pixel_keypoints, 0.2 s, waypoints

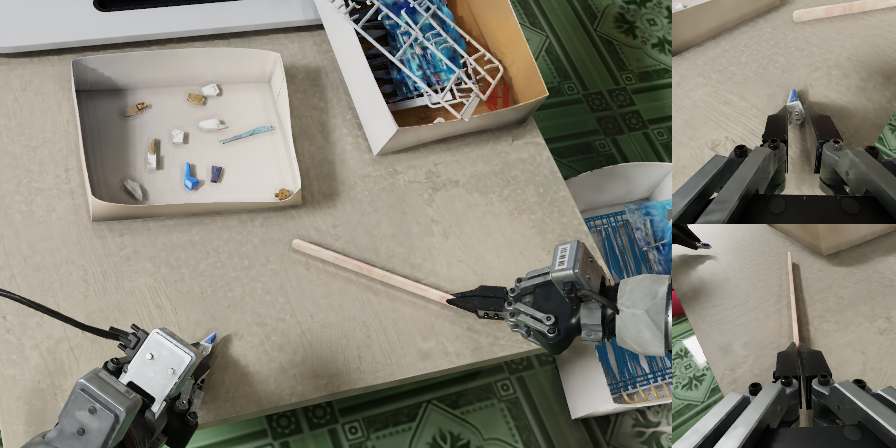R 121 76 998, -92 -4 39, 27 -78 56, 3. L -123 118 902, 31 -28 91, 83 54 -11, 14. Camera 855, 22 -51 -83

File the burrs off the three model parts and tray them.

R740628500617626501622602499 L345749517409670516391653514
